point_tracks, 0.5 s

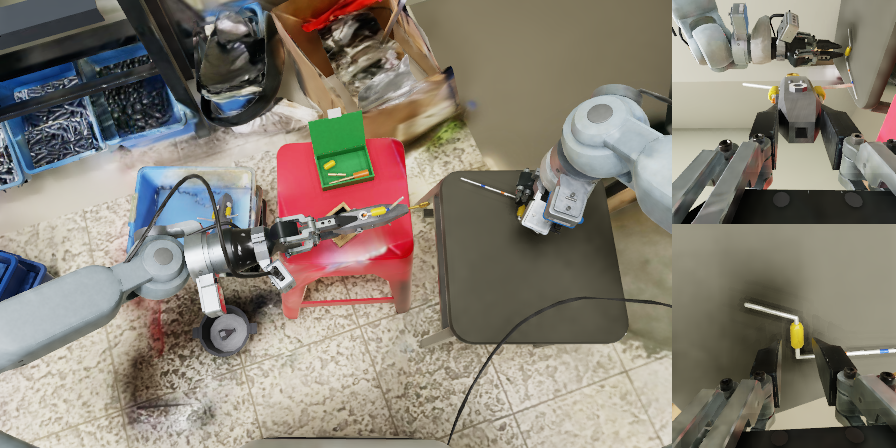R 340 -30 884, 4 25 97, -92 -37 14, 25. L 21 -2 757, 97 -23 6, 1 31 95, 29. Camera 1285, -1 -31 -95
0: (551.6, 185.3, 0.768)
1: (538.7, 211.7, 0.881)
2: (514.0, 202.5, 0.887)
10: (272.8, 240.8, 0.750)
11: (349.5, 227.8, 0.780)
12: (349.9, 217.8, 0.734)

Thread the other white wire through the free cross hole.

0: (548.6, 187.0, 0.778)
1: (536.2, 212.8, 0.891)
2: (511.3, 203.6, 0.897)
10: (272.8, 240.9, 0.750)
11: (349.6, 225.0, 0.767)
12: (349.8, 220.9, 0.748)
